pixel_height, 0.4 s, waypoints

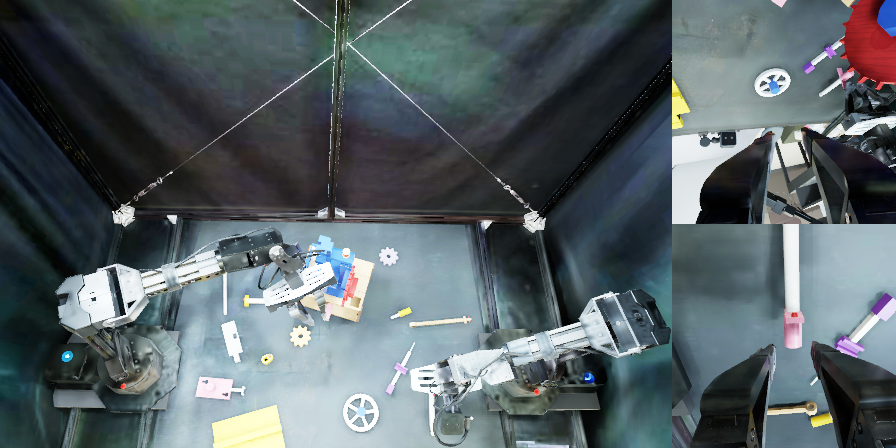R 271 1161 176, 1 100 1, -100 1 0, 27. L -8 998 282, 38 85 -35, 90 -25 36, 20. Camera 1231, 3 89 45, 100 -3 0

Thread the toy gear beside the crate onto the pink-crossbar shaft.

R440374079454500490510 L317318232501500500501
